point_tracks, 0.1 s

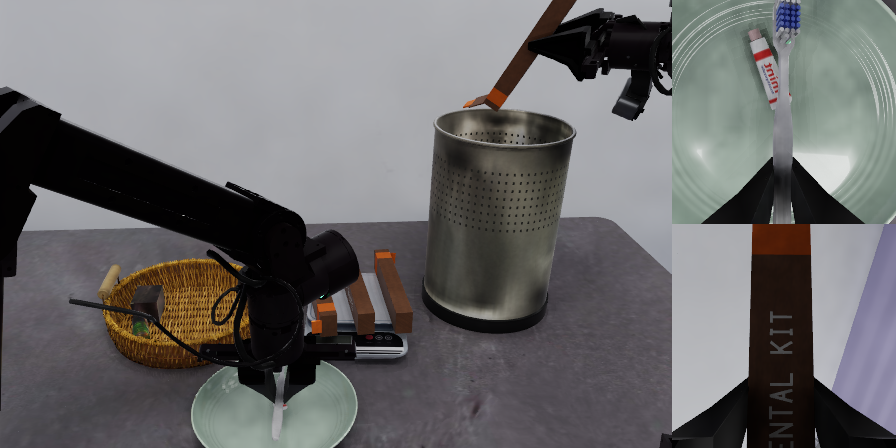R 268 -239 797, -86 -18 48, -50 53 -69, 35. L -66 202 720, -3 78 62, 100 1 3, 9. Camera 545, 0 -91 -42
0: (642.3, 44.6, 0.739)
1: (546.7, 33.9, 0.816)
2: (535.5, 47.5, 0.778)
10: (276.7, 326.5, 0.646)
11: (292.3, 395.6, 0.721)
12: (267.4, 395.6, 0.720)

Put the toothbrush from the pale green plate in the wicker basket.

0: (638.1, 53.2, 0.749)
1: (542.7, 48.6, 0.826)
2: (533.2, 58.8, 0.790)
10: (276.7, 326.6, 0.646)
11: (288.3, 395.7, 0.720)
12: (271.3, 395.7, 0.720)
